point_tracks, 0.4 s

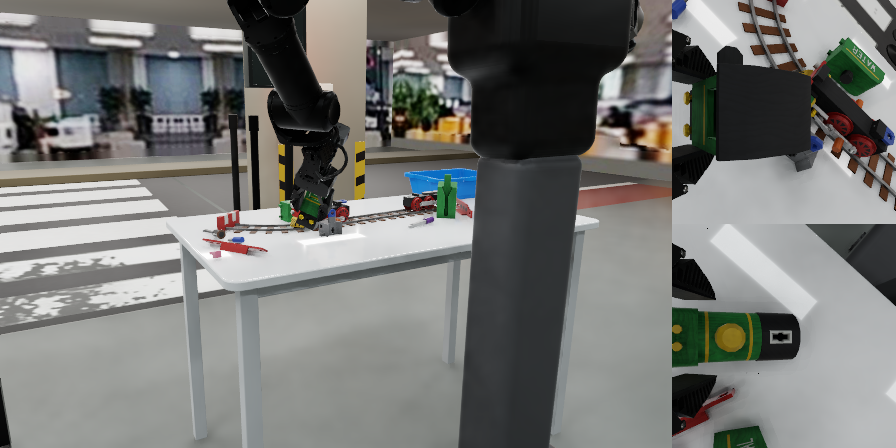R 495 -110 1533, -9 100 2, -93 -9 36, 62. L -62 -36 1217, -14 53 84, 90 42 -11, 50. Camera 344, 0 -97 -23
0: (499.8, 149.6, 1.530)
1: (510.2, 189.2, 1.518)
2: (482.4, 187.6, 1.547)
10: (316.2, 179.9, 1.117)
11: (323.7, 215.3, 1.214)
12: (298.1, 203.5, 1.221)

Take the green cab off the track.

0: (499.9, 149.6, 1.530)
1: (510.4, 189.3, 1.518)
2: (482.5, 187.6, 1.547)
10: (338.3, 185.3, 1.113)
11: (336.2, 215.0, 1.214)
12: (325.4, 213.0, 1.213)
